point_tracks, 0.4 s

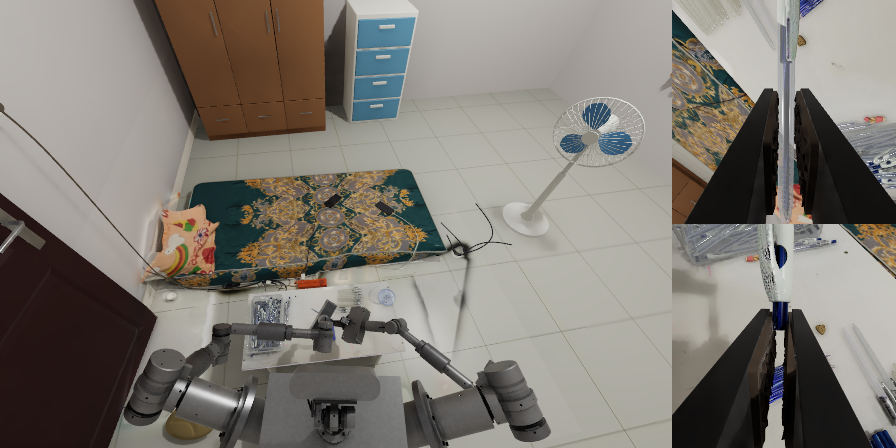R 0 466 1348, -75 17 64, 33 -75 58, 4. L -68 413 1311, -11 19 98, -52 83 -22, 7. Camera 1498, 1 -62 -79
0: (356.3, 325.0, 1.271)
1: (335.1, 325.9, 1.341)
2: (336.8, 321.1, 1.355)
10: (322.7, 318.1, 1.194)
11: (319.5, 317.3, 1.308)
12: (322.7, 312.0, 1.314)

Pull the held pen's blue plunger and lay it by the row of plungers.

0: (356.3, 325.1, 1.271)
1: (335.3, 325.6, 1.342)
2: (336.7, 321.5, 1.354)
10: (321.5, 316.8, 1.192)
11: (318.3, 316.0, 1.306)
12: (321.1, 311.2, 1.312)
